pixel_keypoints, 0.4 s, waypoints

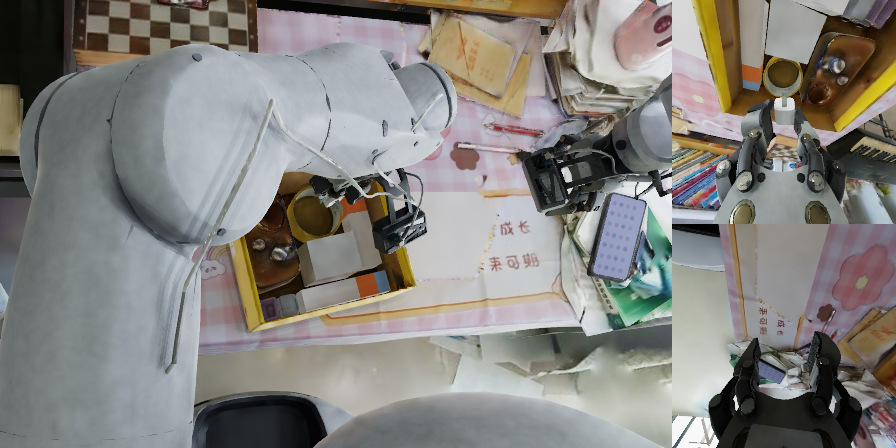R 300 -50 829, -43 30 85, -26 -95 20, 68. L -7 -48 797, -27 27 92, -83 43 -37, 25. Camera 870, 27 -27 -92

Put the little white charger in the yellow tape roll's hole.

R775399500716493499696405501 L507432589479476583490468570
